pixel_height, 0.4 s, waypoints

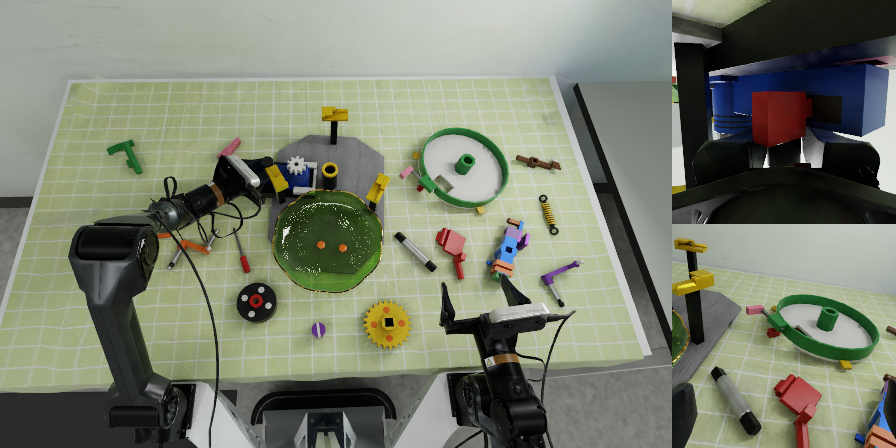R 277 706 195, -8 24 97, 98 -14 12, 102. L -135 794 495, 72 27 65, -67 -1 74, 26. Camera 868, 3 91 41, 100 -3 0

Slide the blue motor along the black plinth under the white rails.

L253167074500499500474
